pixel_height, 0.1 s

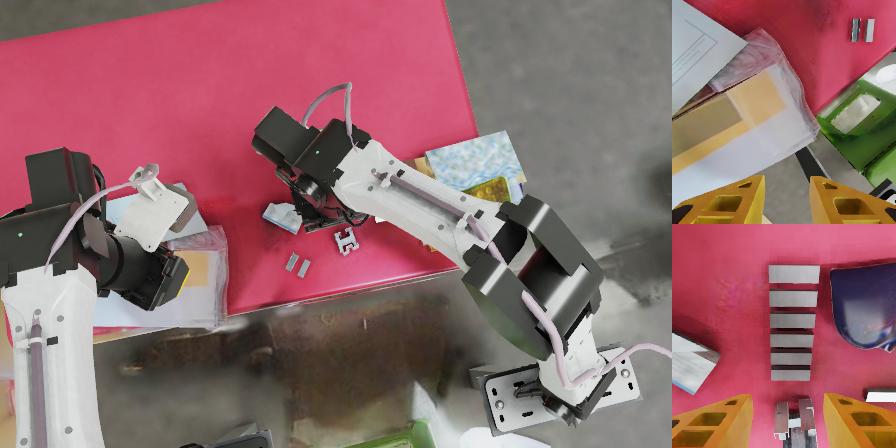R -3 917 202, 1 100 0, 96 -1 27, 36. L -206 804 104, 25 97 5, 87 -20 -45, 21. Camera 959, 0 98 19, 100 0 0

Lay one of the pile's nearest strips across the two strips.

R336213036499504500499 L164270155500500500501
